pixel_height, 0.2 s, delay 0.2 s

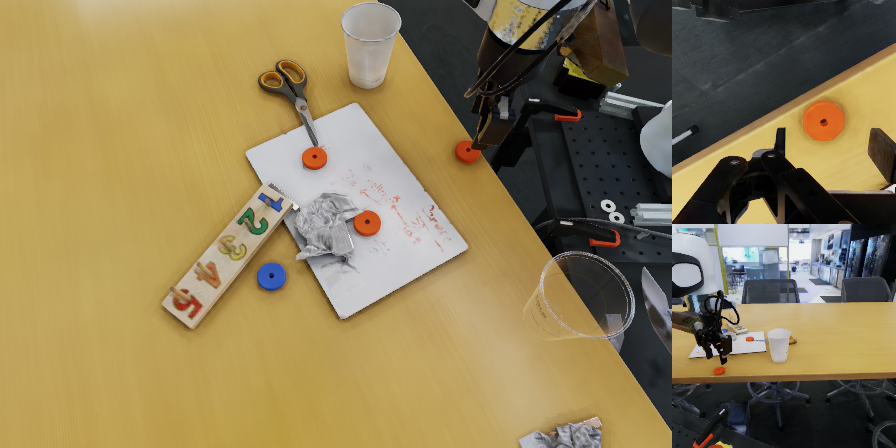R 202 486 402, 0 100 0, -15 0 -99, 62. Camera 544, -1 89 45, 100 1 0

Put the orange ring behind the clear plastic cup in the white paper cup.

R472148014500499499499
